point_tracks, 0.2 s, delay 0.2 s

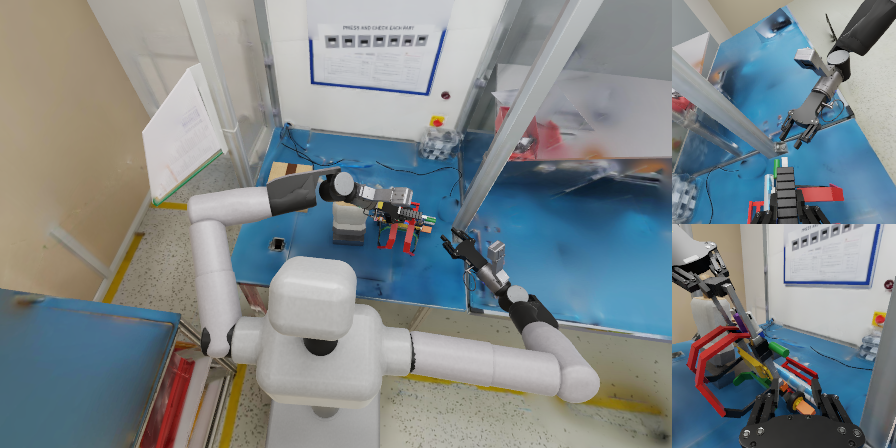R 360 36 1176, -59 -69 42, 81 -50 32, 38. L 209 -31 1084, 80 24 55, -22 97 -11, 22. Camera 1173, 1 -52 -85
0: (478.3, 263.5, 1.125)
1: (443.3, 240.2, 1.166)
2: (456.4, 230.9, 1.185)
10: (377.5, 202.0, 1.018)
11: (406.3, 220.4, 1.082)
12: (409.2, 206.5, 1.087)

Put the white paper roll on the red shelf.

0: (478.3, 263.4, 1.125)
1: (443.3, 240.2, 1.166)
2: (456.4, 230.9, 1.185)
10: (378.4, 198.3, 1.025)
11: (407.8, 213.0, 1.090)
12: (409.1, 206.5, 1.092)
